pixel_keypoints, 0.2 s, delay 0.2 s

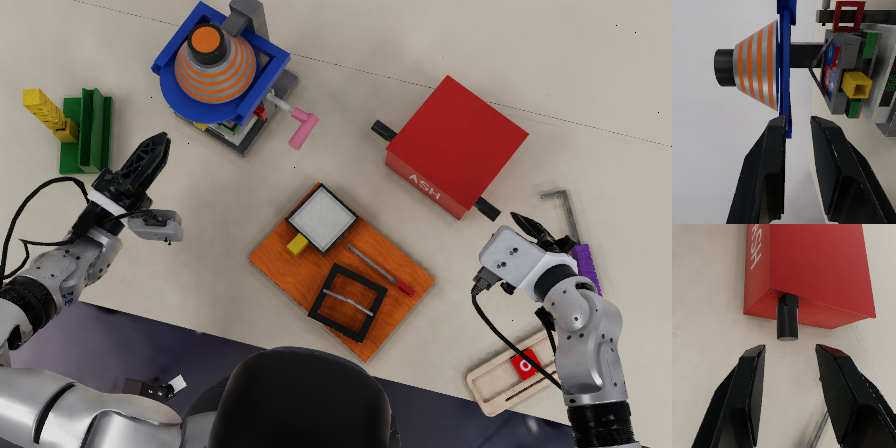R 209 7 852, -31 -55 77, 55 -77 -33, 31. L -211 -98 844, 55 -81 21, -1 24 97, 15. Camera 911, 0 -23 -97

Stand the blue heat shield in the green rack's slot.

R724600500656534501684482499 L275485501339372496332359501
